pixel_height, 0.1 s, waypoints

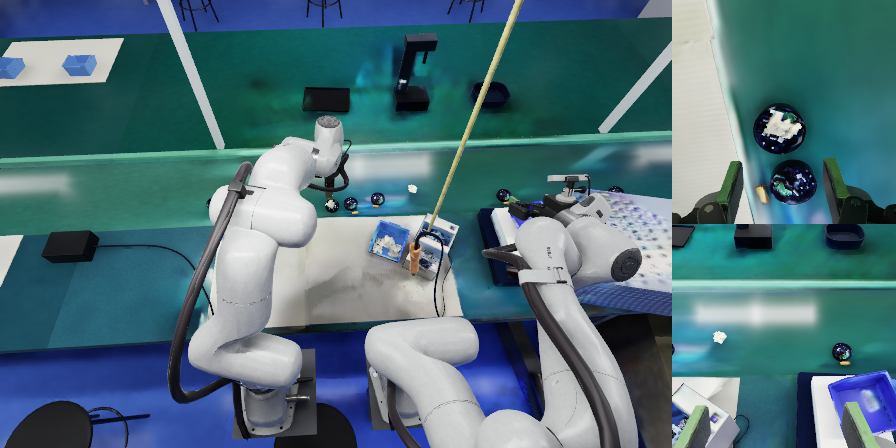R 520 786 561, -6 55 83, 100 0 7, 86. L -23 1076 806, -1 100 0, 5 0 100, 56. Camera 1176, 0 85 52, 100 0 0

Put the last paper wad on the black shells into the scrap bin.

L329194079500529499507
